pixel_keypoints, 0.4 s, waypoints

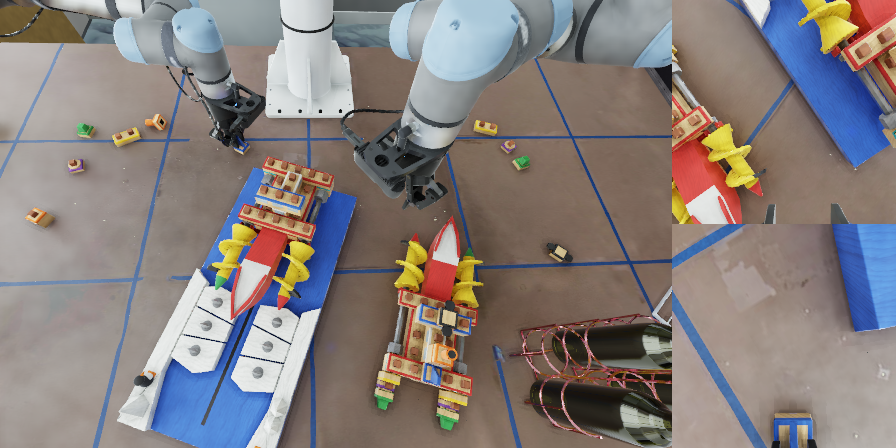R -268 -228 834, -5 42 91, -47 79 -39, 24. L 114 -55 567, -5 42 91, -62 -72 30, 49. Camera 705, 5 -42 -91

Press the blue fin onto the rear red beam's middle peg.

R390326500408367502397386498 L694418540636465519674479547
